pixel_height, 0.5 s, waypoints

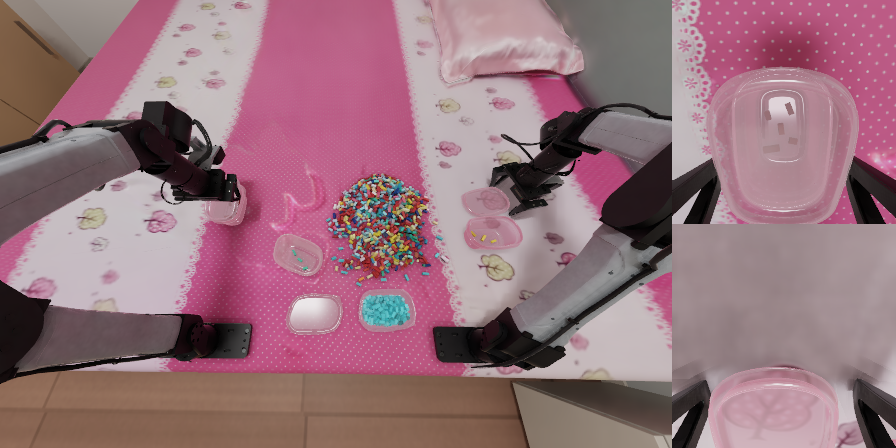R 496 534 319, 2 100 -4, 23 -5 -97, 97. L -299 464 284, 1 97 22, 100 0 -3, 86. Camera 552, 0 92 40, 100 0 0

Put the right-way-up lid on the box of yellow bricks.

R492199019503500499501 L220196087500500500495
